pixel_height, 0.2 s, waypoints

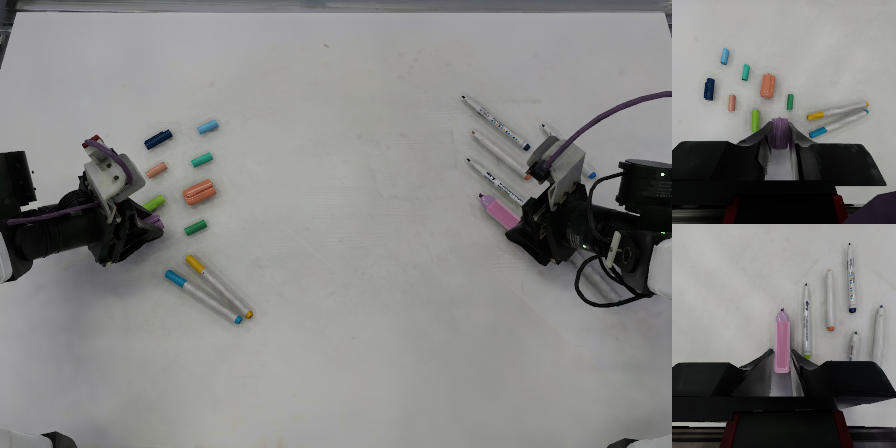R 250 771 341, -59 60 55, 70 4 71, 22. L -256 751 336, 71 52 48, 57 -3 -82, 25. Camera 802, -1 91 41, 100 1 0

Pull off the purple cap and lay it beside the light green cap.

R520223021503500498478 L147230035502499500475
